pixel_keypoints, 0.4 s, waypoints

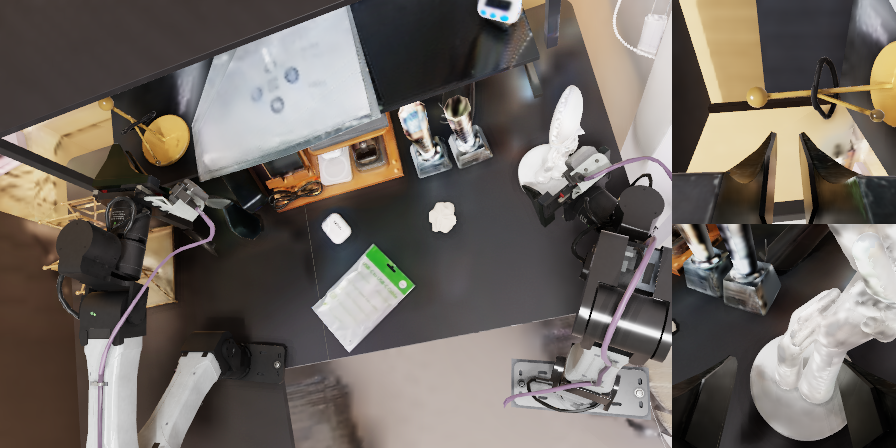R 361 -87 1000, -54 -68 50, 76 -64 -5, 82. L -328 -107 904, 7 -95 32, 31 32 90, 18. Camera 1083, -31 -23 -92

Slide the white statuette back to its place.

R775522468699469481755417474 L274506500298405502280388498
